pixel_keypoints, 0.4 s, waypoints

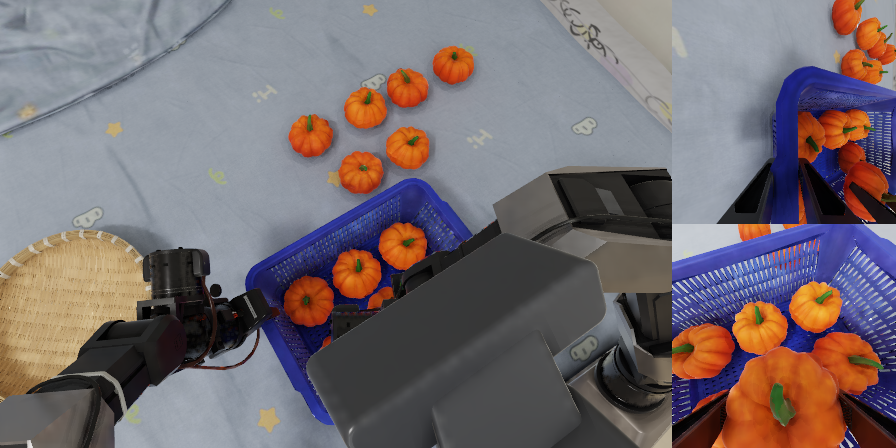R 85 134 655, -6 7 100, 99 -13 7, 75. L -102 138 652, 47 6 88, 72 -60 -35, 17. Camera 747, 0 -37 -93

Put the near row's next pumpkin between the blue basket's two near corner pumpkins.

R572667547539649542571641536 L374657500436633505428644496
